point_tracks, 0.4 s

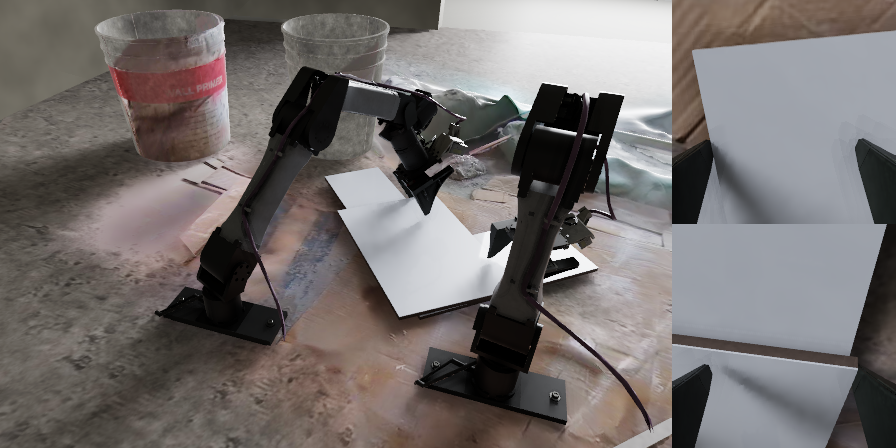R 328 87 945, -6 72 69, 30 67 -68, 87. L 195 -55 1137, 51 71 49, 23 44 -87, 87. Camera 644, 0 -82 -57
0: (527.5, 224.4, 0.863)
1: (492.6, 249.8, 0.981)
2: (522.6, 290.7, 0.909)
10: (396.9, 160.4, 1.078)
11: (429.4, 209.9, 1.091)
12: (411.8, 191.6, 1.184)

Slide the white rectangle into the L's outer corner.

0: (527.0, 218.1, 0.867)
1: (486.6, 238.0, 0.988)
2: (516.0, 281.0, 0.925)
10: (405.7, 165.3, 1.071)
11: (440.7, 214.4, 1.071)
12: (424.6, 198.0, 1.168)
